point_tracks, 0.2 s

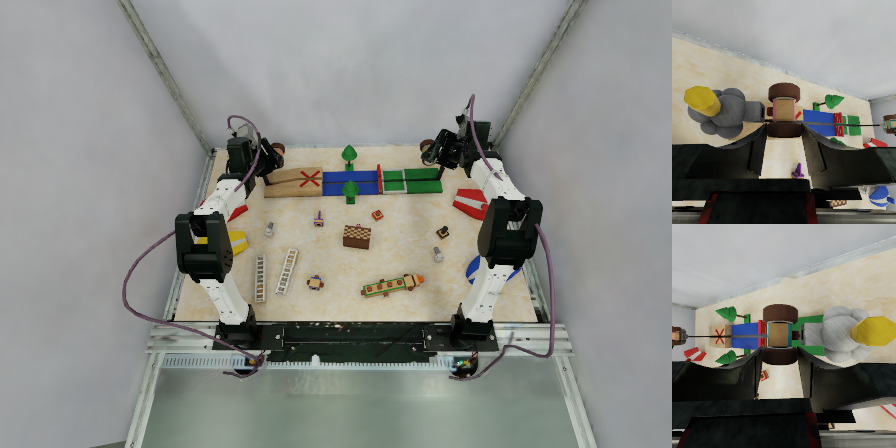R 315 -223 1032, -30 -38 88, 88 24 41, 51. L -206 -213 1042, 24 -55 80, 86 -27 -44, 51. Camera 972, -4 -49 -87
0: (453.9, 164.4, 0.927)
1: (422.8, 153.2, 1.017)
2: (439.0, 160.2, 1.046)
10: (258.7, 175.7, 0.946)
11: (282.9, 156.6, 1.026)
12: (266.5, 164.2, 1.057)

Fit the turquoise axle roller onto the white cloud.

0: (454.8, 164.0, 0.926)
1: (428.0, 154.5, 1.023)
2: (434.8, 157.3, 1.036)
10: (257.8, 176.8, 0.947)
11: (277.3, 160.0, 1.037)
12: (270.4, 163.1, 1.050)
